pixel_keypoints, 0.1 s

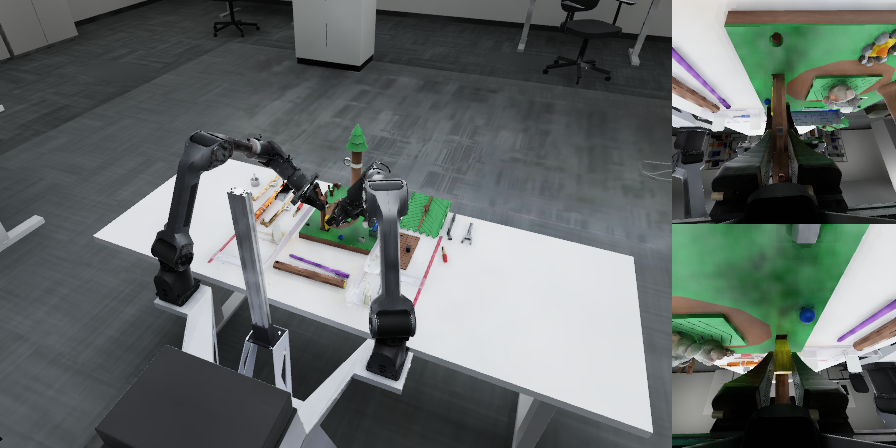R -13 -13 1390, -61 46 65, -35 57 -74, 21. L -45 -60 1370, 71 69 18, 38 -58 72, 18. Camera 926, -1 -78 -62

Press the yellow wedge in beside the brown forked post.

R520470505497496500496501512 L458431500487468496484474505
